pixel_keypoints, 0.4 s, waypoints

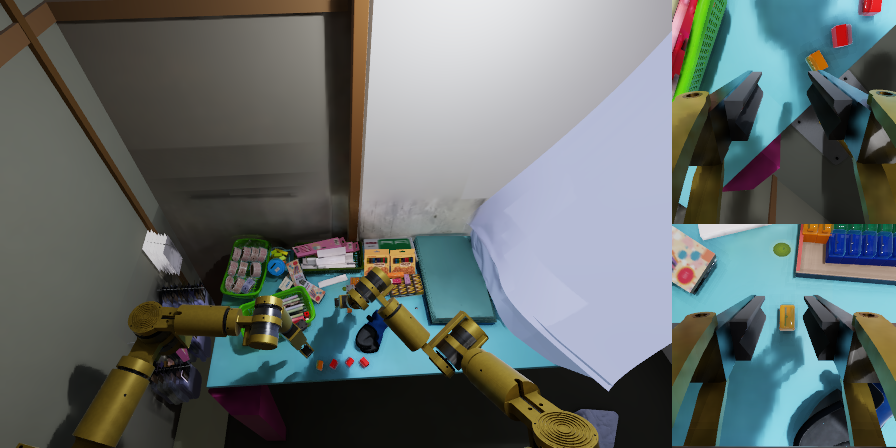R 46 281 1280, -3 23 97, 100 -7 5, 33. L -107 389 1115, 12 55 82, 74 50 -44, 38. Camera 1217, -1 -65 -76

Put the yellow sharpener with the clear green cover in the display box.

R516623522508624521519623520 L458668500473695498459675502
